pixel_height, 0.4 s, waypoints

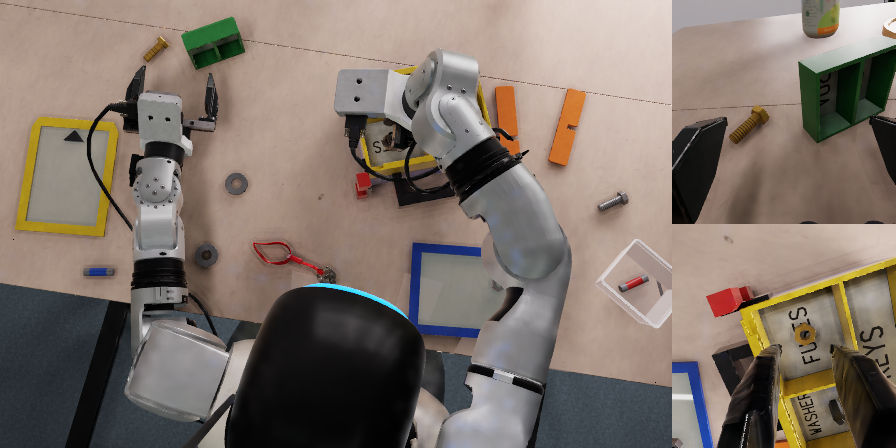R 67 812 265, -26 97 2, 12 1 99, 29. L -209 873 356, 6 15 99, 99 11 -8, 82. Camera 920, 0 98 18, 100 0 0

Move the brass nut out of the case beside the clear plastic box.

R400128107500499500499
